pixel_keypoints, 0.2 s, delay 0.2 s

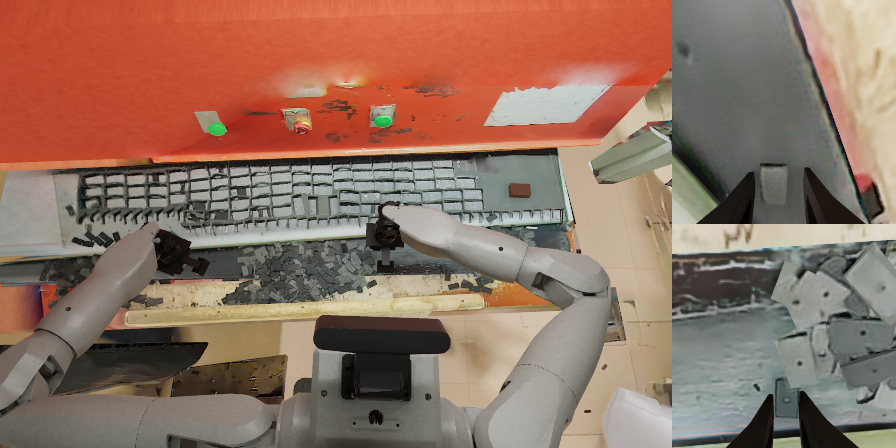R 132 62 1349, 0 37 93, -100 -3 1, 16. L -436 113 1329, 2 37 93, -38 86 -33, 30. Camera 1351, 0 -38 -93

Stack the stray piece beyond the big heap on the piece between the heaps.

R552509488552532489543531489 L333541503344569504351550502
